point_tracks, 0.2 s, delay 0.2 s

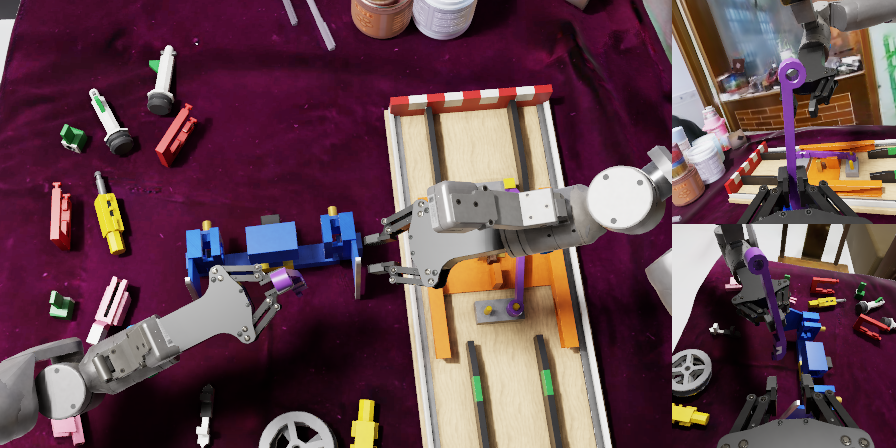R 44 31 924, -88 19 44, -11 -97 20, 23. L -57 60 948, 89 -45 -1, 45 89 -8, 8. Camera 1113, 0 -32 -95
0: (487.5, 232.4, 0.872)
1: (380.4, 274.3, 0.920)
2: (375.4, 234.1, 0.928)
10: (182.9, 330.0, 0.948)
11: (288.8, 291.4, 0.947)
12: (277.2, 268.0, 0.949)

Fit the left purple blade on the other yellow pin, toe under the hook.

0: (465.8, 213.4, 0.863)
1: (363.3, 271.1, 0.905)
2: (351.0, 230.3, 0.910)
10: (196.1, 321.2, 0.959)
11: (299.1, 281.0, 0.952)
12: (291.0, 264.3, 0.953)
